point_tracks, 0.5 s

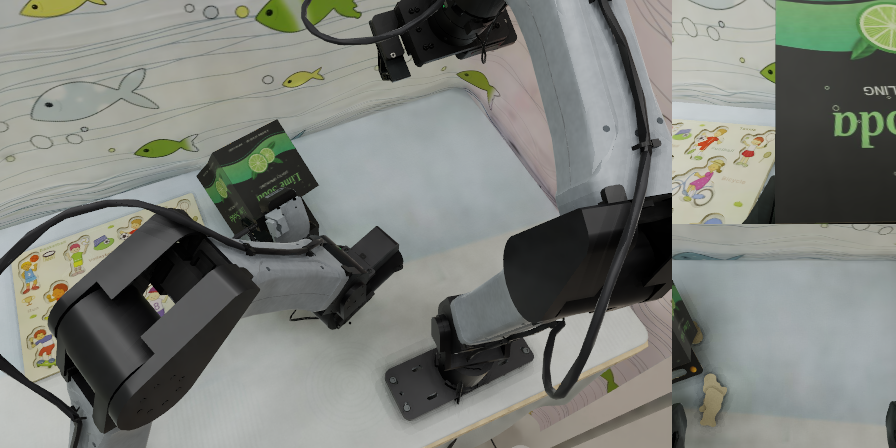R 101 -192 590, -18 11 98, 92 -34 21, 98. L -120 3 715, -68 -53 50, 73 -50 47, 2. Camera 709, 0 -53 -85
0: (469.3, 1.1, 0.473)
1: (377.3, 71.1, 0.578)
2: (468.0, 42.9, 0.603)
10: (306.4, 276.4, 0.654)
11: (256.2, 222.5, 0.720)
12: (243.4, 230.4, 0.710)

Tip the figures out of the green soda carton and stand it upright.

0: (469.3, 1.0, 0.473)
1: (377.3, 70.9, 0.578)
2: (468.0, 42.7, 0.603)
10: (306.5, 279.6, 0.658)
11: (254.9, 223.1, 0.718)
12: (243.3, 230.3, 0.709)
